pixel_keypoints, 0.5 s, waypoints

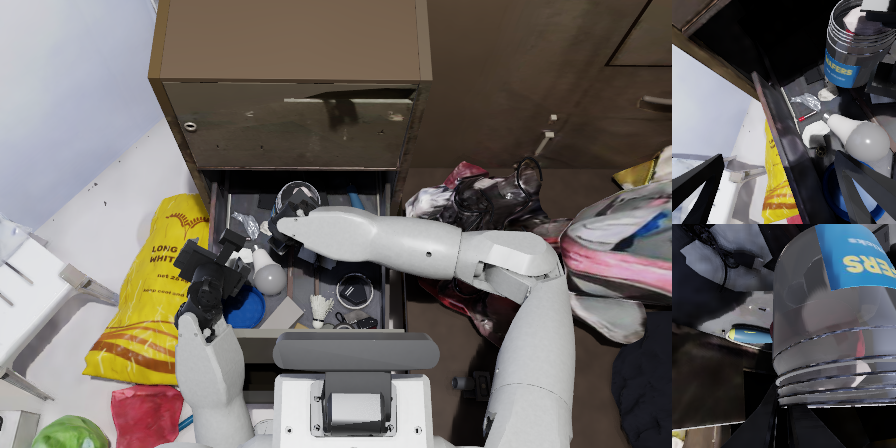R -45 -27 1353, 20 -11 97, -70 -71 6, 8. L -242 57 1223, -3 -46 89, 84 47 27, 89. Camera 1418, 1 -39 -92

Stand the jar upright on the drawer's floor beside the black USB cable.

R498519500522514495516505497 L372590500404559499359524501
